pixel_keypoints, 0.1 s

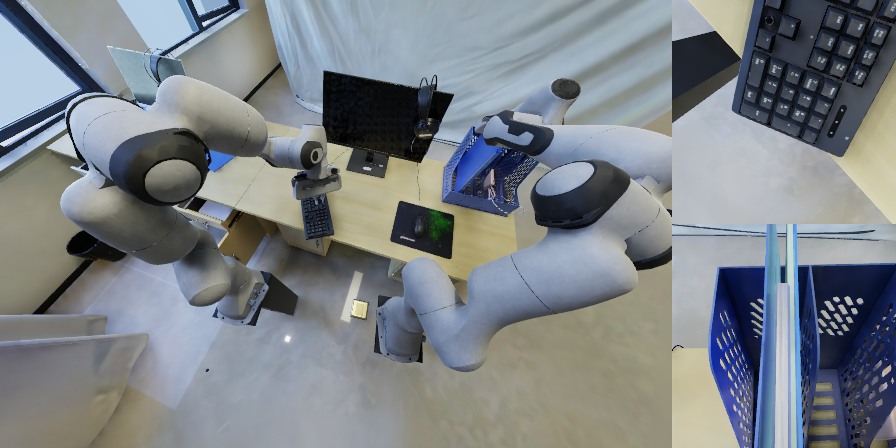R 648 -350 790, 15 3 99, 94 29 -15, 13. L -70 -94 806, 2 84 55, 86 -30 41, 0. Camera 867, 0 -47 -88

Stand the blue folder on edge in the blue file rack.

R677355546651379538655380542 L481424500
